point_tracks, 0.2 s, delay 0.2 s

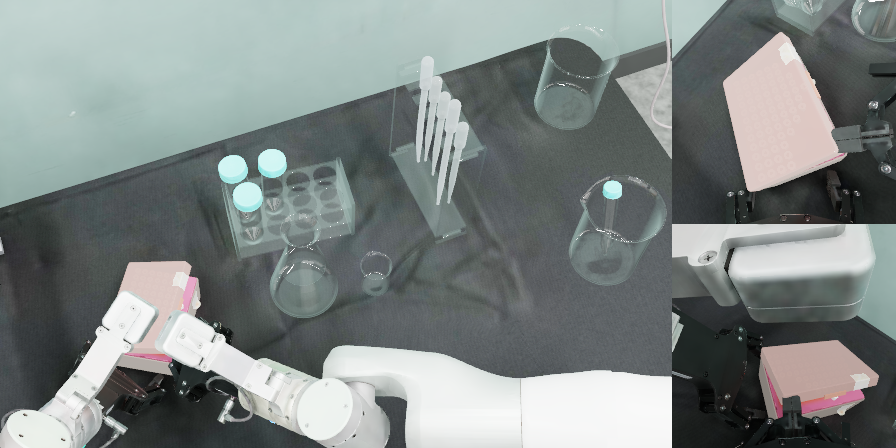R -184 140 1051, -76 -20 62, 42 -87 25, 0. L -244 168 1091, 16 -20 96, 84 54 -3, 67. Camera 1048, 0 -52 -85
0: (247.3, 380.3, 0.977)
1: (168.1, 356.5, 1.049)
2: (176.4, 340.4, 1.054)
10: (83.7, 408.0, 0.976)
11: (158.4, 387.4, 1.090)
12: (96.4, 347.5, 1.093)

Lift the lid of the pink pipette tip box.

0: (257.4, 382.1, 0.973)
1: (177.1, 358.1, 1.044)
2: (185.4, 342.0, 1.049)
10: (85.2, 413.1, 0.971)
11: (158.4, 386.2, 1.086)
12: (93.5, 351.8, 1.087)
